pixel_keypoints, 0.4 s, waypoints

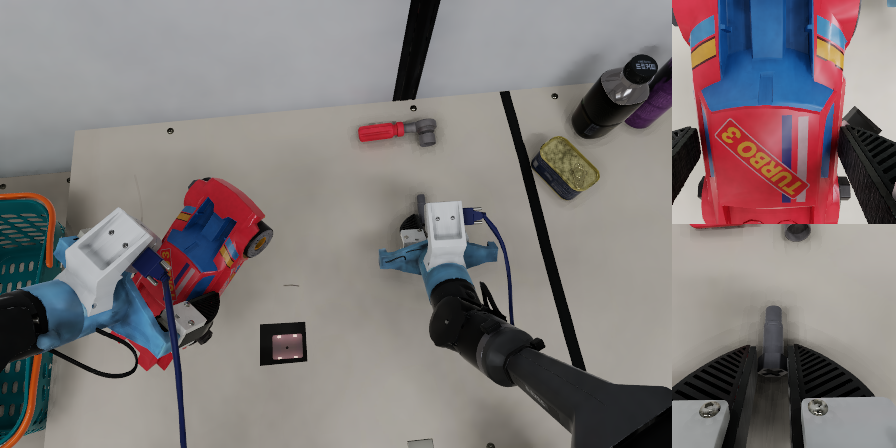R 142 -2 744, -2 -51 86, 100 -7 -1, 20. L -191 60 563, 39 -13 91, 76 61 -23, 94. Camera 723, -1 -33 -94

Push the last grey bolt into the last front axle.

R605590377563500372581493375 L258616500363604509323547492
